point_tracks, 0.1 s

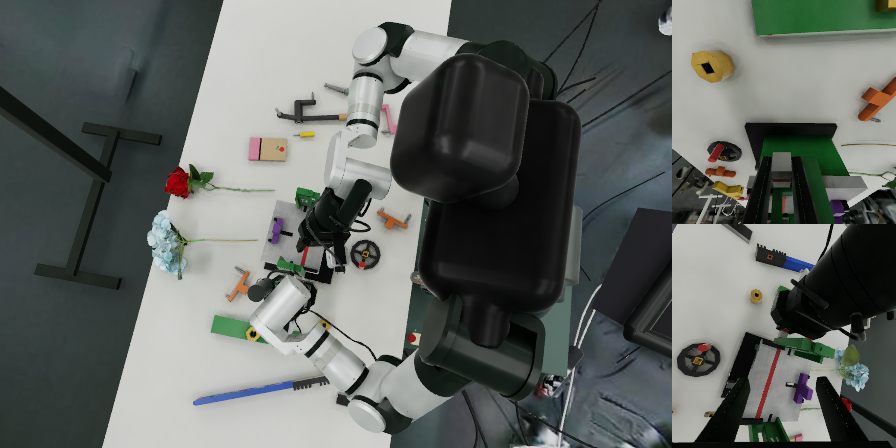R -46 50 1034, -35 60 72, -90 1 -44, 69. L -100 160 1129, 6 -3 100, -97 -22 5, 18. Camera 1250, 0 -22 -97
0: (334.2, 213.8, 0.947)
1: (333.6, 244.6, 1.053)
2: (298.5, 245.8, 1.014)
10: (289.0, 295.5, 1.009)
11: (289.7, 284.9, 1.130)
12: (304.1, 288.2, 1.128)

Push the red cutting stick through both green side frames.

0: (334.2, 213.8, 0.947)
1: (333.8, 244.6, 1.054)
2: (298.3, 245.8, 1.014)
10: (289.4, 294.0, 1.010)
11: (293.5, 284.1, 1.130)
12: (301.1, 285.9, 1.129)
